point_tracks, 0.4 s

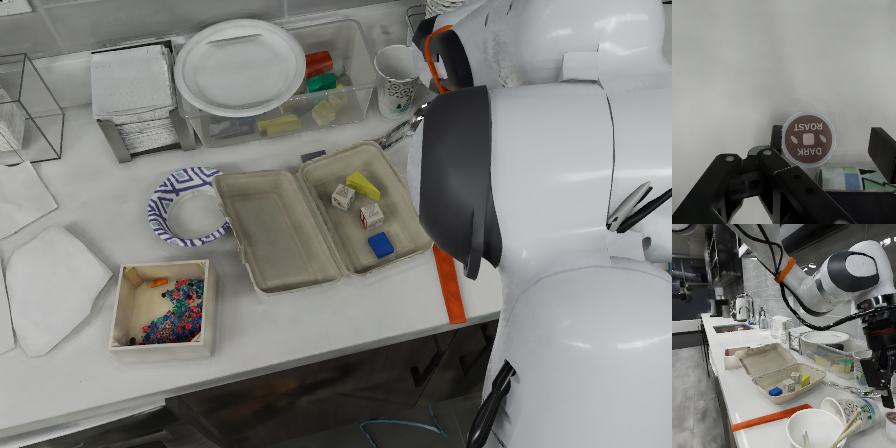R 313 -198 935, 38 43 82, 16 84 -52, 66. Camera 802, 0 -50 -86
0: (510.8, 60.6, 0.837)
1: (511.1, 90.0, 0.957)
2: (528.0, 126.8, 0.913)

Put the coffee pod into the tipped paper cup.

0: (503.4, 79.6, 0.876)
1: (505.0, 104.1, 0.997)
2: (520.2, 140.9, 0.954)
